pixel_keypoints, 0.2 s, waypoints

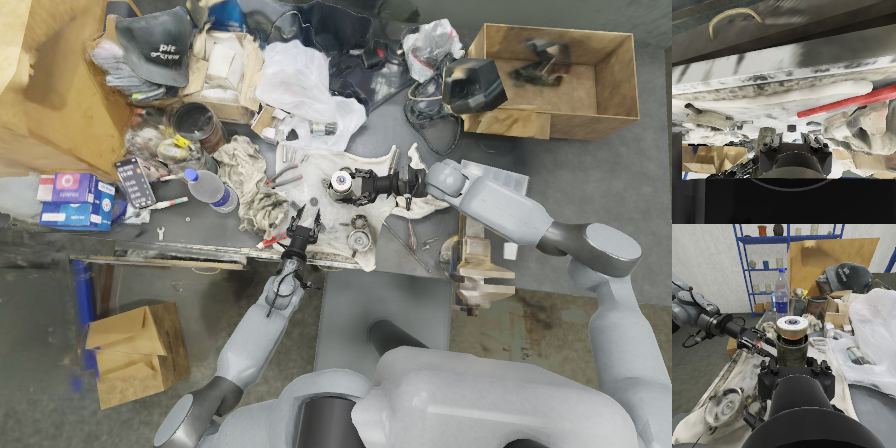R 8 -100 1012, -87 4 49, 5 -99 16, 63. L -74 -46 1055, 22 -77 60, -97 -25 4, 44. Camera 1065, 0 -17 -99

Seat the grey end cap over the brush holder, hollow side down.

R541443500502468501503430499 L467548472465491472493504470
